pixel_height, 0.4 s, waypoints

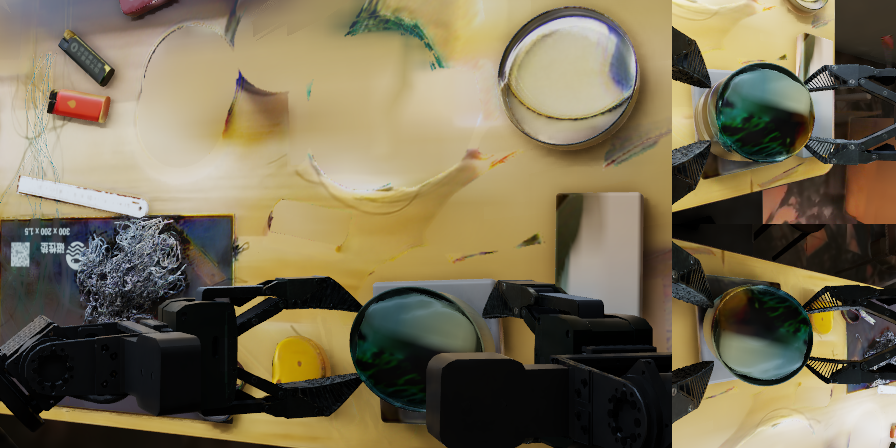R -168 662 -79, -64 77 1, 1 0 100, 51. L -281 663 -78, 65 76 0, -1 1 -100, 50. Camera 718, -41 91 3, 91 42 0

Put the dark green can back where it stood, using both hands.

R465339081500500500499 L355333080500500500501
